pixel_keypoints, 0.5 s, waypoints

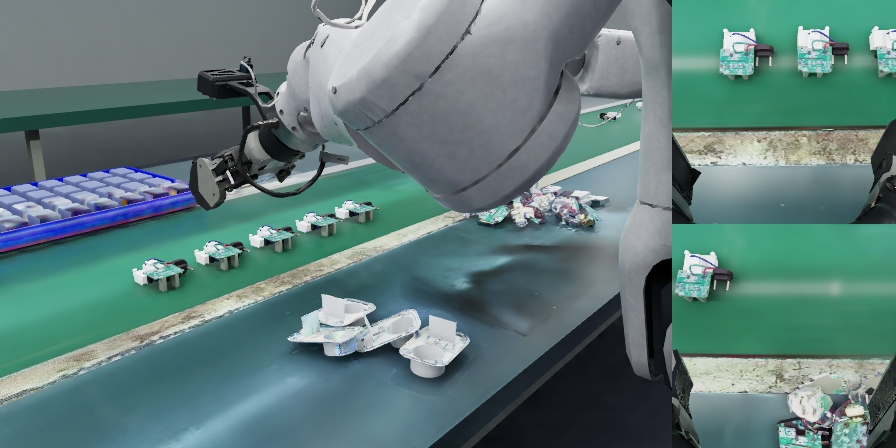R 213 -160 1160, -57 43 70, 69 -22 69, 120. L -131 -50 813, -57 42 71, 69 -22 69, 119. Camera 355, 0 -95 -31

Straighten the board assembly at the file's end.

R660322501590382499633368502 L447373500442430502357460498
